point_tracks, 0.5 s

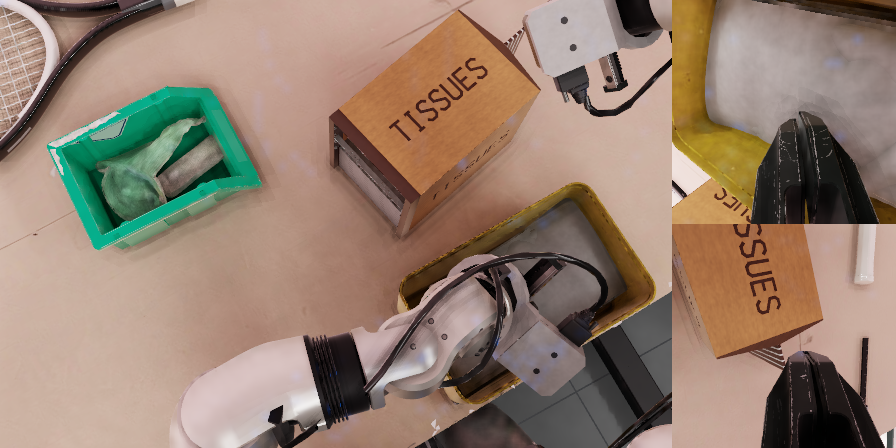R 166 -166 695, -53 -3 85, -38 -89 -27, 0. L 172 60 766, 50 -3 86, -61 69 38, 0. Camera 840, 0 -25 -97
0: (659.3, -5.6, 0.593)
1: (539.5, 35.3, 0.698)
2: (531.9, 12.5, 0.692)
10: (476.3, 304.5, 0.663)
11: (515.8, 296.3, 0.770)
12: (531.0, 281.8, 0.762)

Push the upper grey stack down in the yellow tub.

0: (659.2, -5.4, 0.593)
1: (539.4, 35.4, 0.698)
2: (531.9, 12.6, 0.692)
10: (473.5, 309.8, 0.681)
11: (512.7, 301.4, 0.788)
12: (527.7, 287.5, 0.780)
